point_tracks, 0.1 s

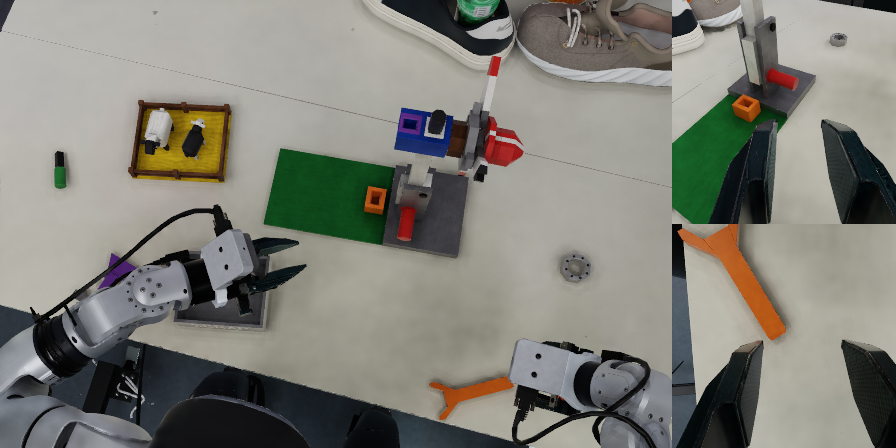R 238 182 869, -40 6 91, 27 -94 18, 45. L -51 39 837, 90 -23 37, 33 91 -25, 26. Camera 947, 0 -29 -96
0: (602.3, 386.1, 0.760)
1: (523.6, 397.6, 0.863)
2: (535.3, 345.9, 0.875)
10: (194.5, 282.9, 0.793)
11: (299.3, 274.5, 0.831)
12: (287.2, 239.1, 0.843)

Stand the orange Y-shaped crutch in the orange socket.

0: (585.3, 379.7, 0.754)
1: (517.8, 403.6, 0.857)
2: (520.0, 350.0, 0.872)
10: (212.5, 308.9, 0.793)
11: (319.3, 292.1, 0.811)
12: (305.5, 256.0, 0.823)
